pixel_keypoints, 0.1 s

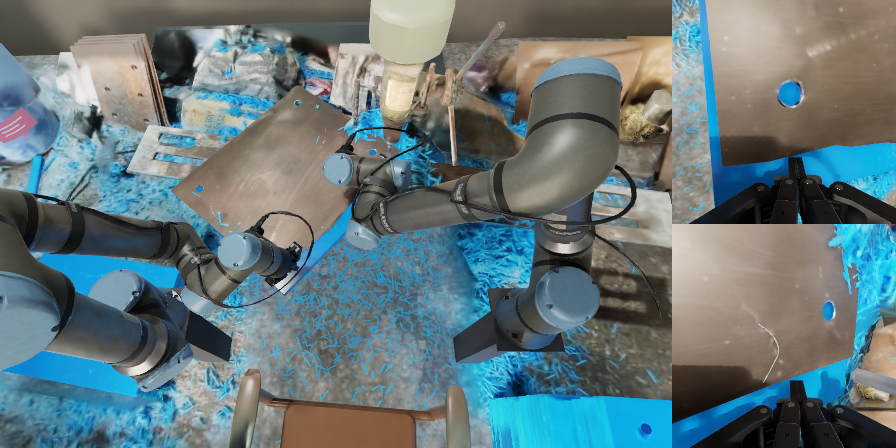R 137 -147 1158, 43 -9 90, 49 -81 -31, 0. L -115 115 1037, 25 19 95, 61 -79 0, 1. Camera 1005, -2 -45 -89

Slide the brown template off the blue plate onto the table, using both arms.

R531424500543428499546423502 L441556500459560500457565500
